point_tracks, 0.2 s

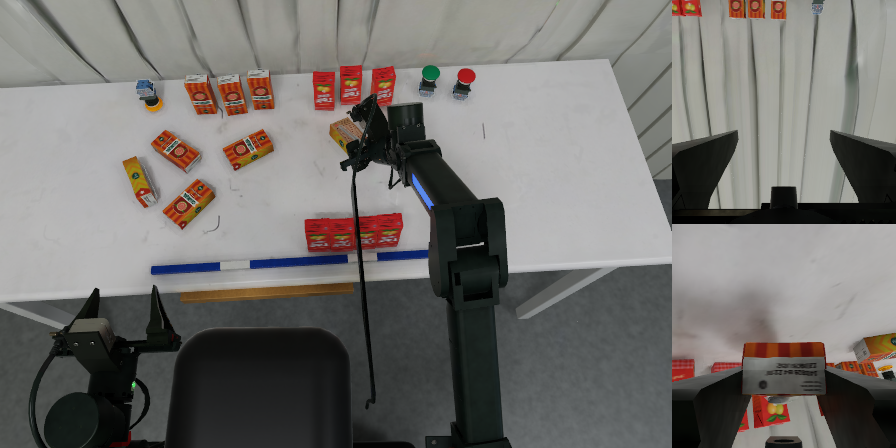R 47 -163 1005, -48 -21 85, -83 42 -36, 42. L -307 104 690, -4 -91 41, -100 6 2, 84. Camera 927, 0 -39 -92
0: (390.7, 151.7, 0.903)
1: (369.9, 141.9, 1.016)
2: (346.2, 152.4, 0.994)
10: (113.1, 381.5, 0.640)
11: (90.4, 297.2, 0.691)
12: (160.9, 293.5, 0.689)

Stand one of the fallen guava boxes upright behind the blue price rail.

0: (380.4, 147.6, 0.872)
1: (358.2, 145.1, 0.987)
2: (338.9, 149.5, 0.968)
10: (113.2, 381.5, 0.640)
11: (90.5, 297.2, 0.691)
12: (161.0, 293.5, 0.689)
